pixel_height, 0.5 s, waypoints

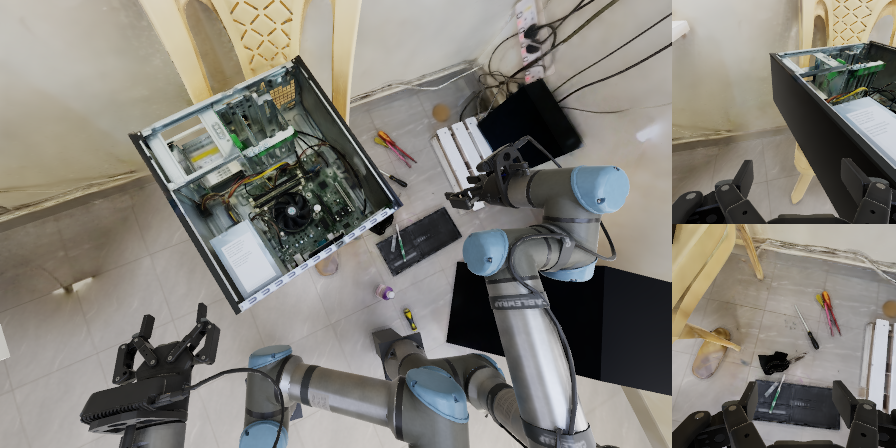R 408 618 202, -17 94 31, 81 -4 58, 76. L -233 510 -84, -17 53 83, 98 -2 21, 88. Camera 1180, 12 98 15, 99 -12 0

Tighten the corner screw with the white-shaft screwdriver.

R446169428490471493492
